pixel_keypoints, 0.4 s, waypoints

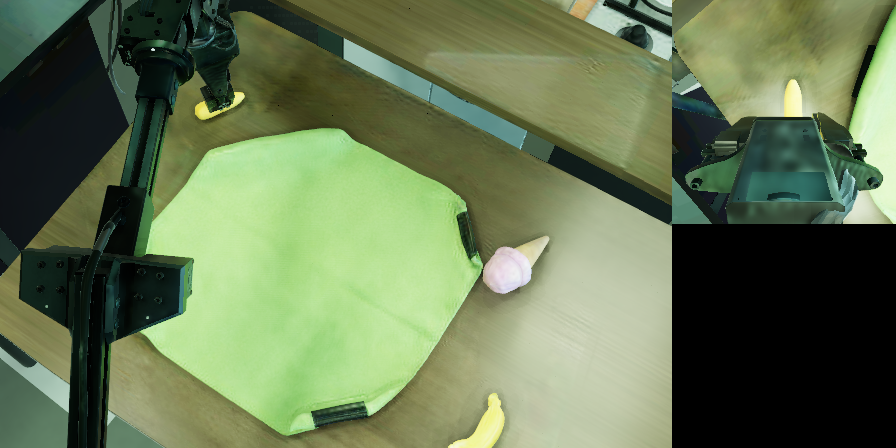R -127 -142 851, 1 33 95, 43 85 -30, 46. Camera 756, 0 -42 -91

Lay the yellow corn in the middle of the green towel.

R364219538372283531394354531
